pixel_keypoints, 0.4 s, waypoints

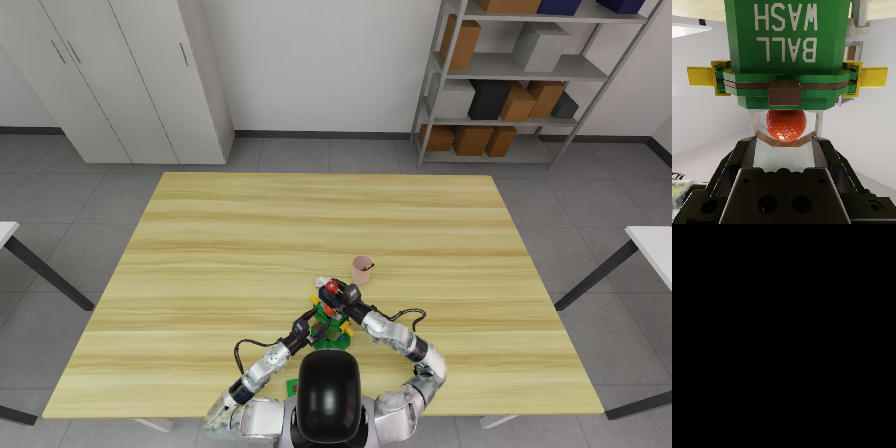R -17 167 879, -71 -54 45, -70 52 -48, 33. L -41 269 942, 70 -53 47, -71 -54 44, 48. Camera 1116, 3 -65 -76

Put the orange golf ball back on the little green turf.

R527636500497589491491595509 L464670519487617517501638522
